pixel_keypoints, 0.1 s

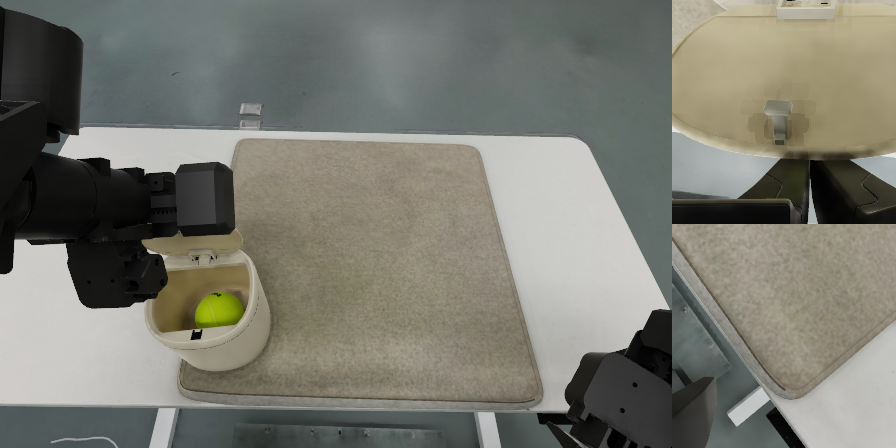R 238 170 368, -15 12 98, 58 -80 18, 70. L -176 -16 403, 11 2 99, -99 6 11, 1. Camera 576, 2 -55 -83

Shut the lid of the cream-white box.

R869847501720816502760702500 L251491488331500491345498493
